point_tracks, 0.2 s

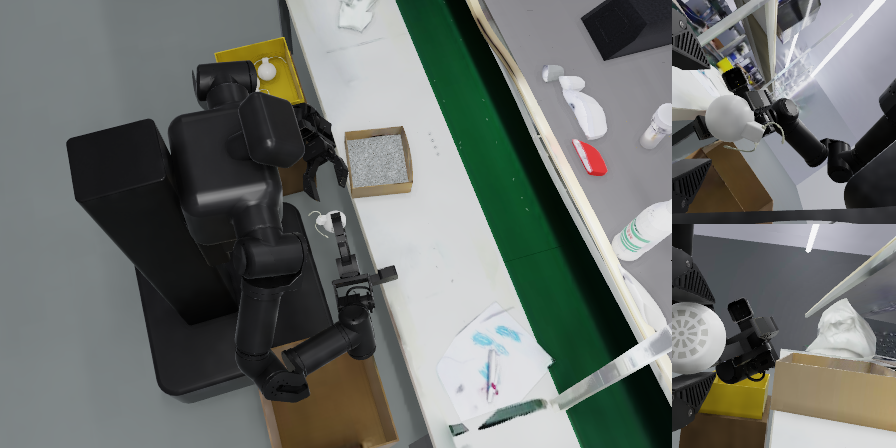R 3 -12 1767, -21 -90 38, 13 36 93, 65. L -19 -85 1805, 23 86 -45, -80 43 42, 84. Camera 1721, 0 -38 -92
0: (346.6, 259.4, 1.722)
1: (335.1, 213.8, 1.728)
2: (339.0, 225.0, 1.807)
10: (320.2, 159.3, 1.859)
11: (315.0, 202.0, 1.827)
12: (344.3, 185.5, 1.783)

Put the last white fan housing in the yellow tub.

0: (347.1, 255.8, 1.724)
1: (335.0, 212.2, 1.738)
2: (338.0, 219.6, 1.794)
10: (321.3, 161.3, 1.855)
11: (316.1, 204.1, 1.821)
12: (345.5, 187.2, 1.778)
